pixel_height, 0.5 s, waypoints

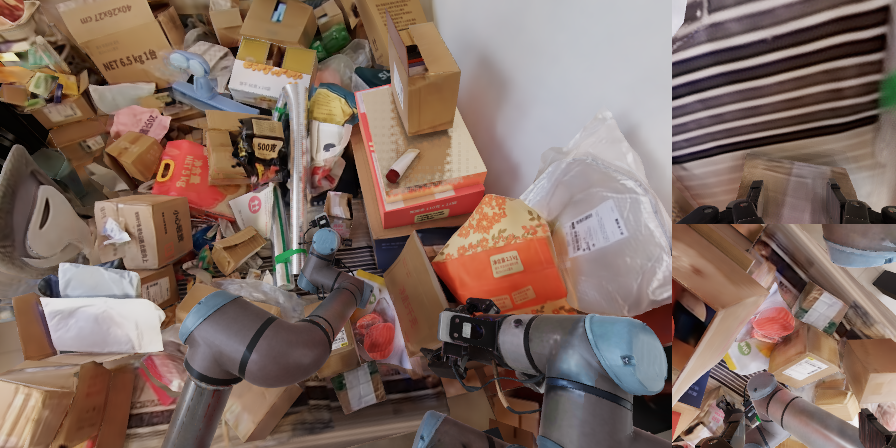R 190 618 167, -39 87 31, -63 -1 -77, 88. L -3 1052 629, 8 85 52, -99 0 15, 53. Camera 1115, 0 83 56, 100 0 0

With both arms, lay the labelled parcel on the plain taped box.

R436333497500500500500 L330247144500500500501
